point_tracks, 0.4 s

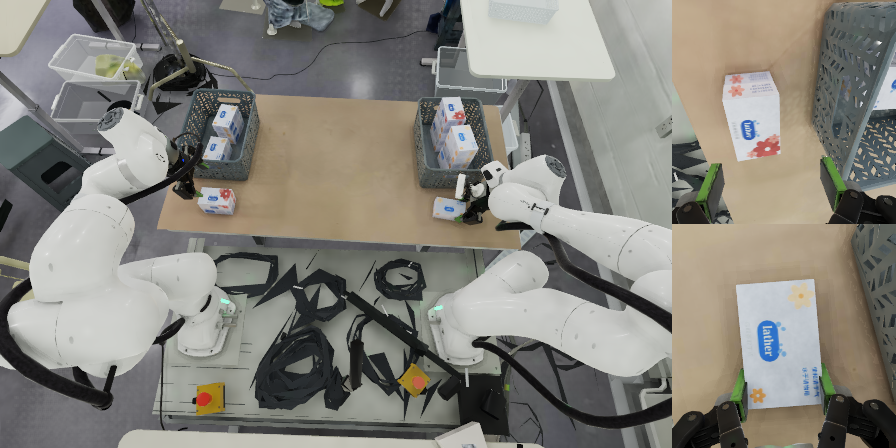R 409 -44 1174, -40 29 87, 22 -89 40, 55. L -406 -127 1082, 25 29 92, 9 -96 28, 81. Camera 1069, 0 -42 -91
0: (487.0, 198.0, 1.070)
1: (458.1, 220.9, 1.158)
2: (459.9, 201.1, 1.189)
10: (177.6, 164.9, 0.972)
11: (206.7, 167.4, 1.097)
12: (200.2, 198.0, 1.068)

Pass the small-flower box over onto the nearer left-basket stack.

0: (487.7, 187.1, 1.002)
1: (457.4, 204.3, 1.103)
2: (458.6, 194.3, 1.115)
10: (179.6, 156.7, 0.906)
11: (210.9, 151.6, 1.025)
12: (206.2, 186.0, 1.017)
